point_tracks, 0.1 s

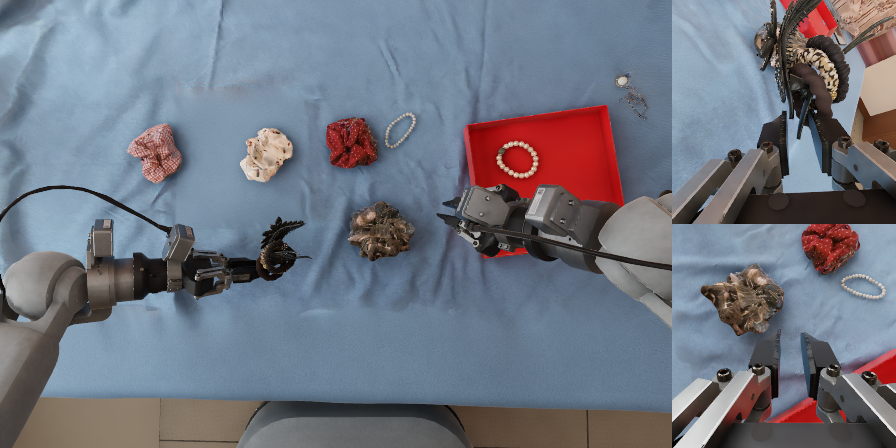R 162 -20 697, -43 -15 89, 39 -92 3, 18. L -119 72 754, 91 -2 41, 37 43 -82, 16. Camera 855, -4 -5 -100
0: (506.7, 222.7, 0.590)
1: (440.5, 222.8, 0.696)
2: (450.3, 198.9, 0.698)
10: (183.4, 273.5, 0.706)
11: (264.5, 274.6, 0.739)
12: (259.0, 263.2, 0.769)

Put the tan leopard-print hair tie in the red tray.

0: (465.7, 251.8, 0.581)
1: (401.8, 247.0, 0.684)
2: (411.0, 223.0, 0.685)
10: (183.4, 273.5, 0.706)
11: (263.2, 272.0, 0.746)
12: (260.2, 265.7, 0.763)
